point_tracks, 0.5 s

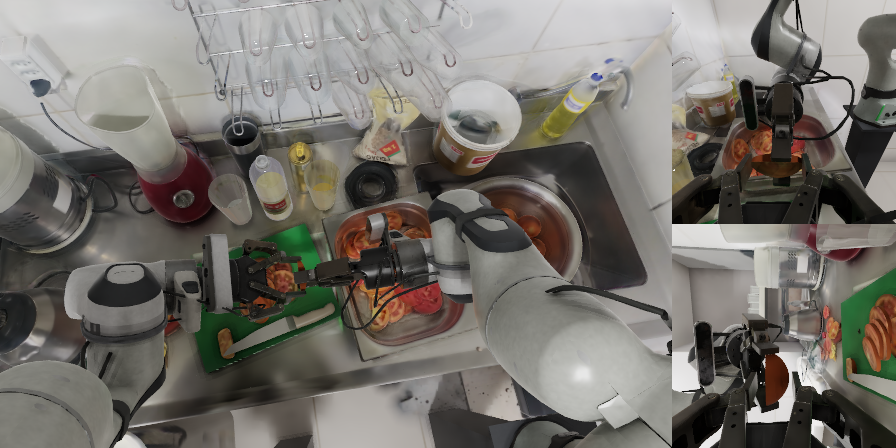R -63 103 756, -99 16 -2, 3 31 95, 42. L -69 96 751, 92 -1 40, 16 92 -35, 60. Camera 1207, 0 -35 -94
0: (365.8, 269.6, 0.758)
1: (299.5, 276.9, 0.726)
2: (303.4, 282.8, 0.785)
10: (231.7, 280.7, 0.703)
11: (301.3, 298.3, 0.737)
12: (295.8, 255.8, 0.765)

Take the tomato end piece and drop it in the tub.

0: (365.2, 269.4, 0.762)
1: (299.3, 277.0, 0.731)
2: (303.3, 283.0, 0.790)
10: (231.4, 280.3, 0.702)
11: (301.0, 298.0, 0.737)
12: (295.5, 255.6, 0.765)
